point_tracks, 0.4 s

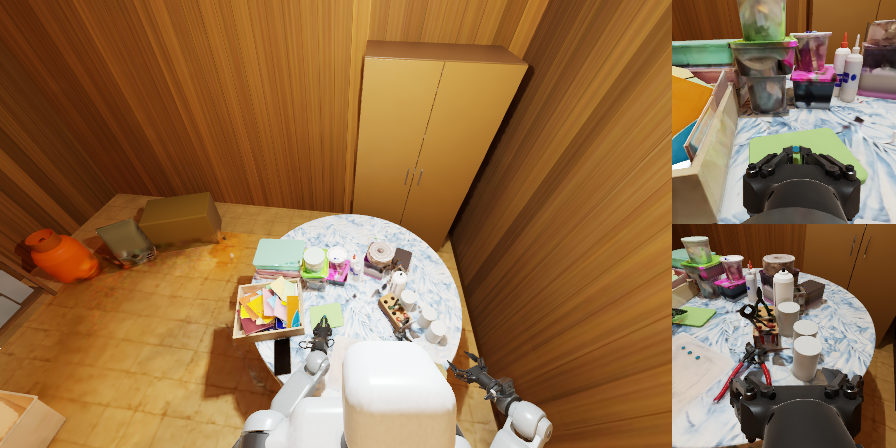R 497 546 1059, -29 -14 95, 93 -28 24, 89. L -59 481 1332, 5 -38 93, 100 5 -3, 12. Camera 1334, 1 -69 -72
0: (480.9, 377.4, 0.945)
1: (445.9, 362.3, 1.046)
2: (467.5, 351.6, 1.072)
10: (322.4, 335.0, 1.220)
11: (327.7, 317.2, 1.331)
12: (321.4, 316.8, 1.332)

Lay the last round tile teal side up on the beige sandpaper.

10: (327.3, 346.2, 1.187)
11: (333.4, 327.5, 1.297)
12: (328.3, 326.7, 1.299)
